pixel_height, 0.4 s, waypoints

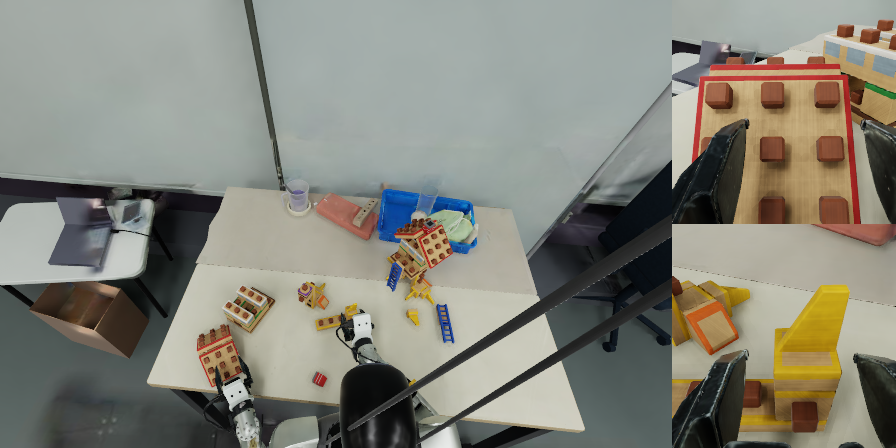R 77 953 466, -23 27 93, 97 0 24, 54. L -263 948 310, -48 -3 88, 88 1 48, 54. Camera 1016, 2 75 66, 100 -3 0

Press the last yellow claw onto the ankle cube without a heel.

R352311060500500500499 L229365068500500500499
